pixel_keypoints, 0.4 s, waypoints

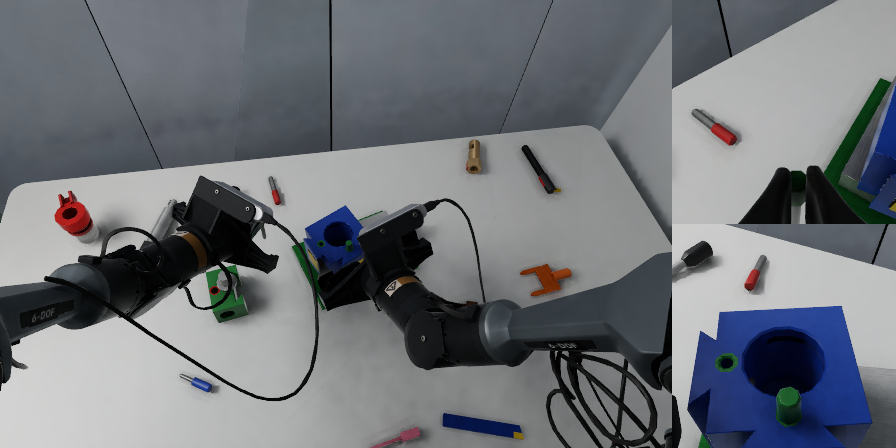R 28 39 682, -38 -37 85, 88 -43 20, 99. L -117 -7 678, 45 -31 84, 85 45 -29, 9. Camera 710, 0 -55 -83

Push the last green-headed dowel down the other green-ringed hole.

R548583544472561532539501537 L363538501425497503414488499
